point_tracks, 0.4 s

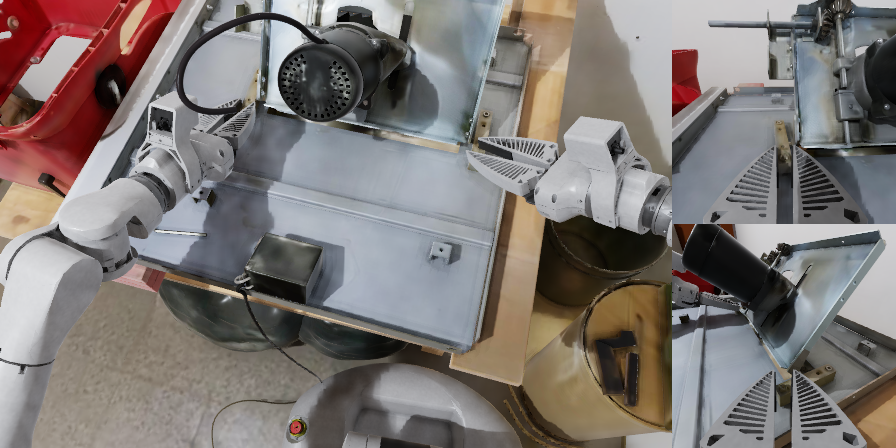R 211 -104 747, -62 -35 70, 69 -67 27, 20. L -148 -183 823, 35 -58 73, 93 28 -22, 18. Camera 827, -9 -43 -90
0: (558.0, 175.4, 0.662)
1: (473.1, 160.7, 0.741)
2: (490.1, 143.1, 0.752)
10: (202.6, 144.7, 0.735)
11: (253.9, 111.9, 0.819)
12: (232.7, 106.5, 0.827)

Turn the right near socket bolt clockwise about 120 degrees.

0: (555.9, 177.0, 0.667)
1: (473.0, 161.2, 0.747)
2: (487.6, 146.0, 0.757)
10: (202.5, 144.6, 0.735)
11: (253.7, 111.9, 0.819)
12: (233.0, 106.6, 0.827)
